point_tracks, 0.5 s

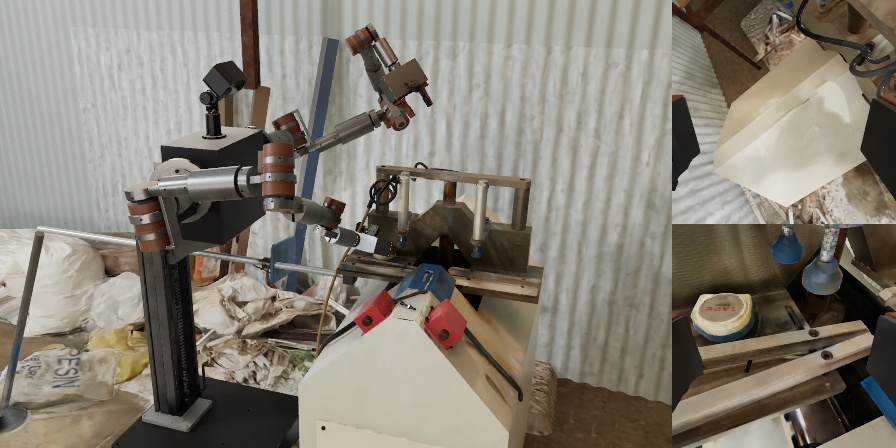R 132 67 1925, 57 17 80, 78 20 -59, 72. L 269 -372 2127, 54 84 6, -75 52 -41, 72. Camera 821, 0 -94 -34
0: (358.9, 241.2, 1.828)
1: (368.5, 243.7, 1.952)
2: (394.5, 250.7, 1.897)
10: (399.8, 76.1, 2.119)
11: (409.6, 114.5, 2.108)
12: (429.8, 101.7, 2.146)

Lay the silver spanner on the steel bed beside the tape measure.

0: (367.7, 270.6, 1.583)
1: (386.6, 274.5, 1.698)
2: (412.1, 286.5, 1.631)
10: (399.8, 76.2, 2.119)
11: (409.5, 114.6, 2.109)
12: (429.7, 101.8, 2.146)
